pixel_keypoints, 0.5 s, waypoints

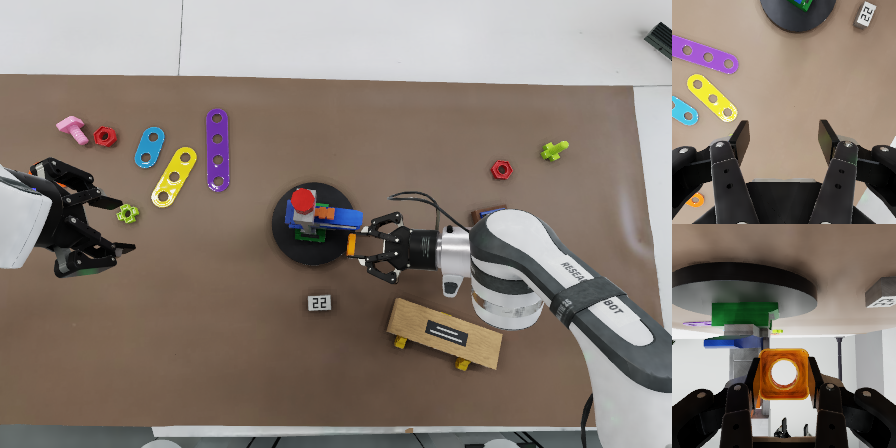R 38 43 671, -91 -3 40, -10 98 -17, 42. L -302 4 466, 16 14 98, 38 91 -19, 66. Camera 765, 2 -16 -99

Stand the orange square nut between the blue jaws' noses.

R580537498520524494519540504 L196481500293548499278461501
